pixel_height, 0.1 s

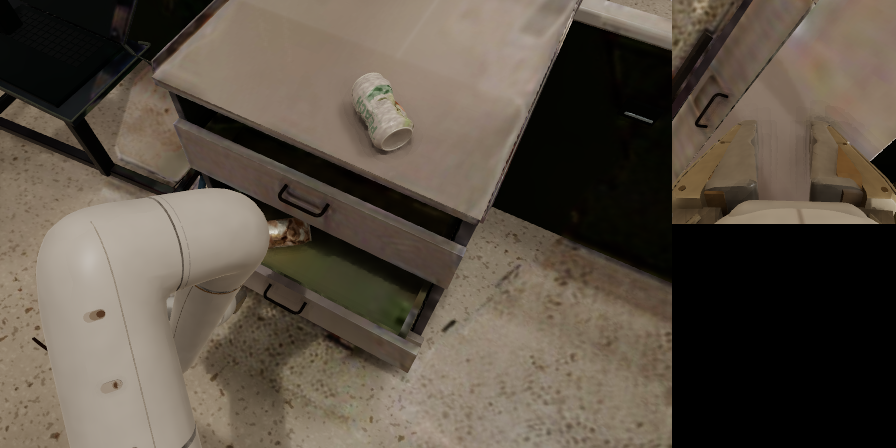R -215 970 417, 25 68 69, -34 -60 72, 40. Camera 1330, 0 86 50, 100 0 0

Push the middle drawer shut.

R243276362501501500499
